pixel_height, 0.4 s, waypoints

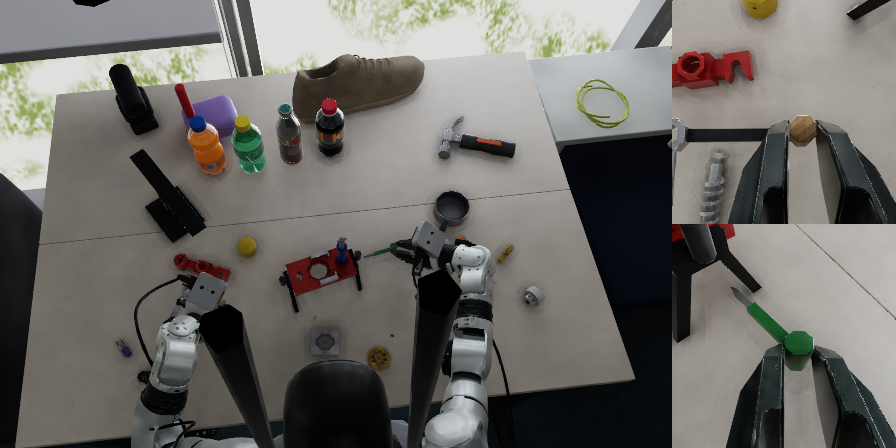R 116 996 435, -78 50 38, 42 -4 91, 14. L -220 962 306, 23 77 59, 91 4 -41, 14. Camera 1047, -1 90 44, 100 1 0

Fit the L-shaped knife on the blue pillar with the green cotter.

R394251051500497502486 L288335090504542492486
